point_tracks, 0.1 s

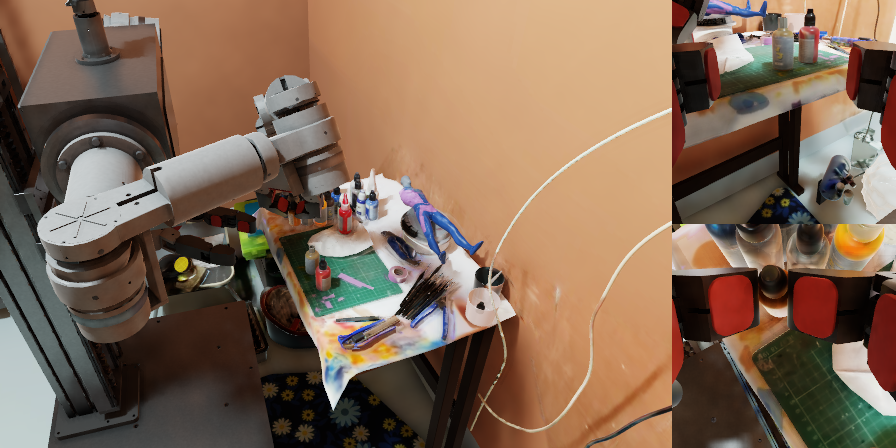R -104 -30 1373, 7 40 91, 97 18 -15, 2. L -235 39 1278, 96 24 -16, -27 63 -73, 106. Camera 884, 0 -79 -62
0: (289.5, 192.1, 1.263)
1: (292.4, 212.0, 1.375)
2: (300.5, 213.5, 1.371)
10: (195.3, 228.3, 1.297)
11: (229.3, 257.2, 1.232)
12: (250.3, 223.9, 1.324)

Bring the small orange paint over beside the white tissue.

0: (289.0, 189.9, 1.257)
1: (292.3, 210.4, 1.368)
2: (299.7, 211.6, 1.365)
10: (196.6, 228.0, 1.299)
11: (230.9, 256.8, 1.235)
12: (251.5, 223.4, 1.327)
